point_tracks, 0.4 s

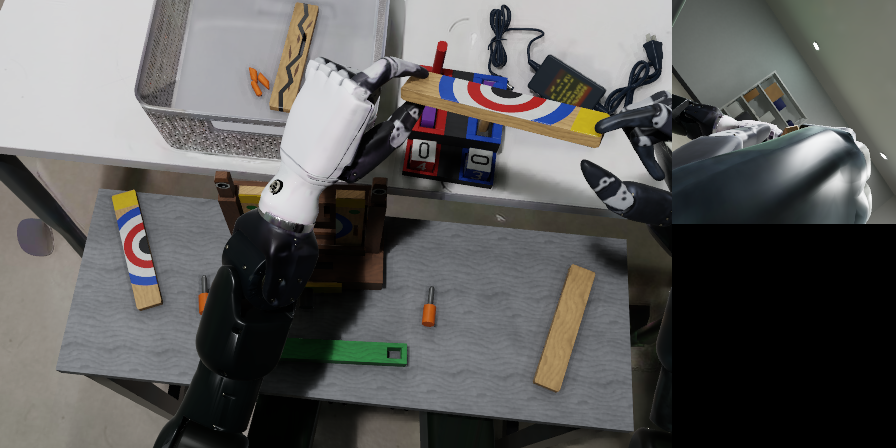R 203 -60 585, -93 2 -37, 20 -81 -55, 26, tips -29 87 167, -31 136 176, -32 98 117, -51 101 113, -69 103 108. L 79 -124 649, 87 -43 23, -20 -74 -64, 11, tips -12 103 166, -14 137 176, 0 104 118, 20 108 119, 38 109 119. Camera 875, 0 -36 -93
0: (707.0, 150.3, 0.629)
1: (582.3, 172.3, 0.598)
2: (605.0, 122.4, 0.572)
3: (-0.029, 0.087, 0.167)
4: (-0.031, 0.136, 0.176)
5: (-0.032, 0.098, 0.117)
6: (-0.051, 0.101, 0.113)
7: (-0.069, 0.103, 0.108)
10: (305.5, 137.8, 0.621)
11: (424.1, 66.7, 0.639)
12: (428.3, 97.6, 0.659)
13: (-0.012, 0.103, 0.166)
14: (-0.014, 0.137, 0.176)
15: (0.000, 0.104, 0.118)
16: (0.020, 0.108, 0.119)
17: (0.038, 0.109, 0.119)

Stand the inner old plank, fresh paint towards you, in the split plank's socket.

0: (666.2, 153.7, 0.677)
1: (575.4, 173.7, 0.614)
2: (598.6, 108.8, 0.598)
3: (-0.029, 0.086, 0.167)
10: (297.9, 191.5, 0.642)
11: (395.1, 93.9, 0.647)
12: (402.2, 108.9, 0.662)
14: (-0.014, 0.136, 0.176)
